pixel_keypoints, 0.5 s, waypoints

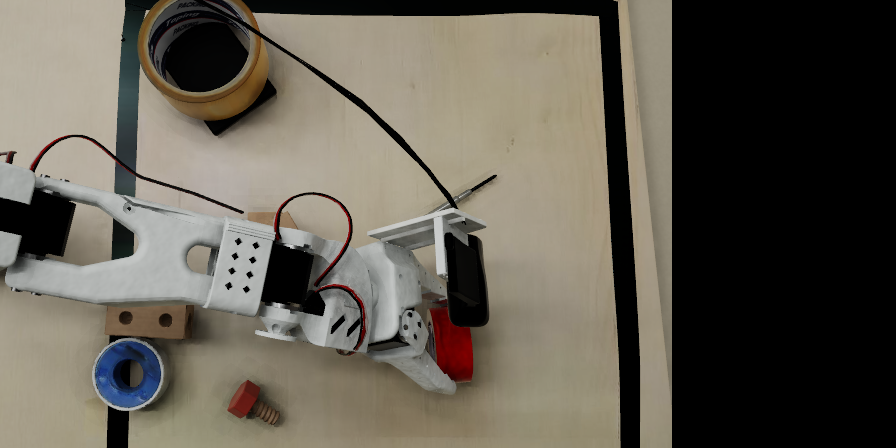R 79 72 509, 70 23 68, -1 -94 33, 54. Camera 549, -1 -14 -99

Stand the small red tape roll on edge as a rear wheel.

R495611446610687476607618450
